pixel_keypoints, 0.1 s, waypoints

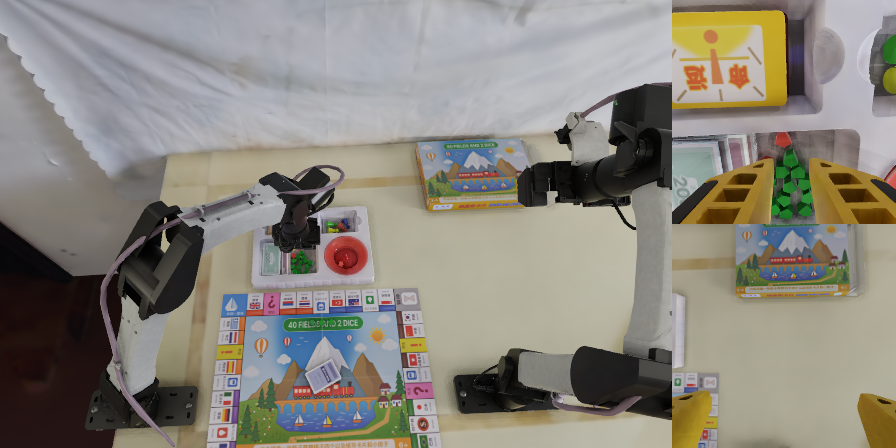R 367 -56 681, -3 5 100, 100 -3 3, 94. L -83 47 945, 2 38 92, 100 -5 0, 21. Camera 874, 0 -51 -86

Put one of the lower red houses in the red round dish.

R768432500 L457501510472530509451531507
